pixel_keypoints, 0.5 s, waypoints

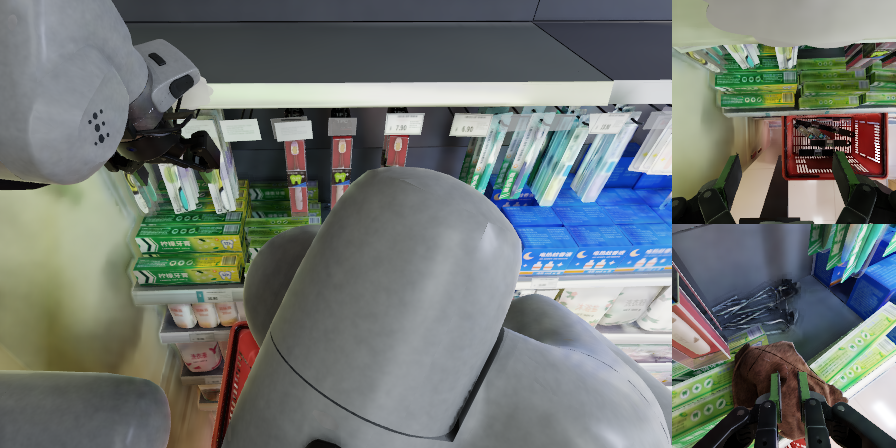R 179 15 858, 36 -4 93, 89 31 -33, 19. L -241 -71 596, -4 34 94, 100 -3 5, 88. Camera 733, 1 -73 -68

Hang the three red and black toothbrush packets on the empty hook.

R586508492589499490602505494
